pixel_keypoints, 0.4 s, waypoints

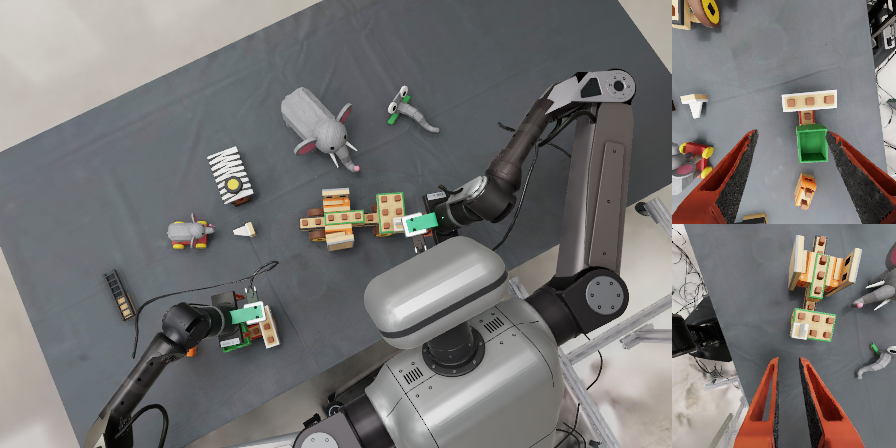R 189 5 1074, -33 20 92, -23 -97 13, 21. L -208 204 1132, 26 10 96, 21 96 -16, 71. Camera 1281, 0 -21 -98

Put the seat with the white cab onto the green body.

R621485500592516500587492500 L378667500406692500395628503
